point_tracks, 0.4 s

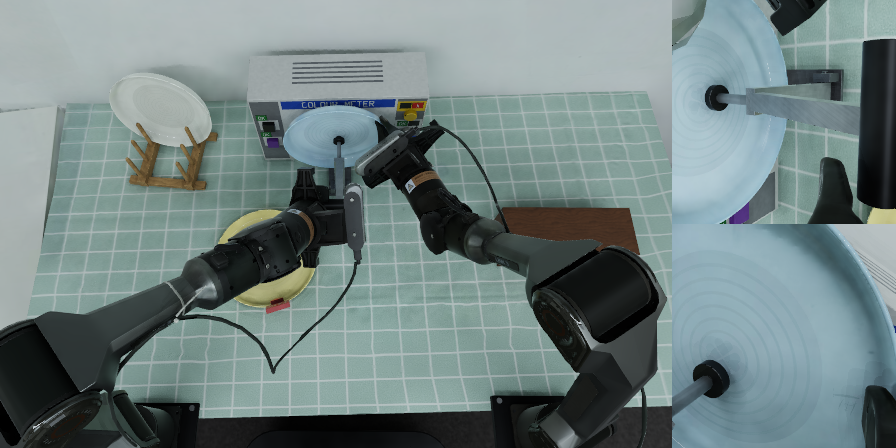R 77 -162 809, -35 -77 53, 76 -57 -32, 2. L -20 -26 775, 26 -26 93, 3 96 26, 39. Camera 858, -2 -38 -92
0: (415.4, 178.0, 0.745)
1: (378.0, 129.1, 0.812)
2: (388.6, 120.7, 0.805)
10: (298.0, 227.6, 0.663)
11: (323.9, 225.3, 0.783)
12: (322.4, 188.6, 0.767)

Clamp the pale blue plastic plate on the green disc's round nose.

0: (415.9, 178.4, 0.747)
1: (372.9, 134.4, 0.818)
2: (395.1, 116.5, 0.803)
10: (298.1, 226.3, 0.664)
11: (322.9, 223.4, 0.784)
12: (322.0, 186.6, 0.767)
